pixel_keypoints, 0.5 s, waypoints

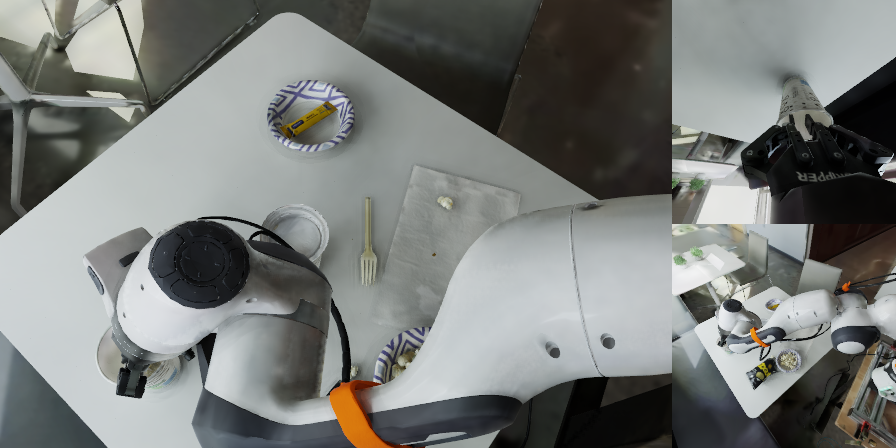R -250 156 668, -43 38 82, -9 88 -46, 26. Camera 765, 1 -45 -89

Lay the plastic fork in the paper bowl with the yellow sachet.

R329618404317627422306690416
